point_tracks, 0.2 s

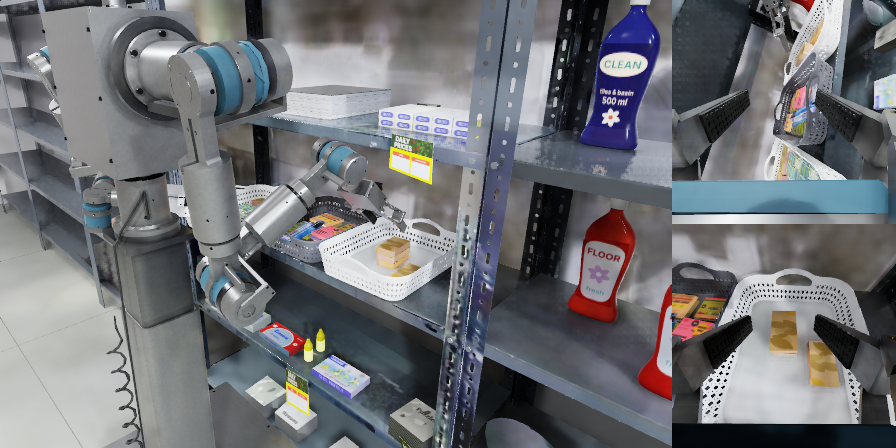R 137 2 1178, 45 40 80, 80 23 -56, 79. L -245 -50 1215, 96 6 26, -6 100 1, 84. Camera 551, 1 -93 -37
0: (371.3, 204.5, 1.082)
1: (373.0, 220.5, 1.205)
2: (406.1, 229.3, 1.150)
10: (196.4, 202.1, 1.184)
11: (242.4, 224.7, 1.216)
12: (244.7, 185.6, 1.215)

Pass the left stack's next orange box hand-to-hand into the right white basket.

done
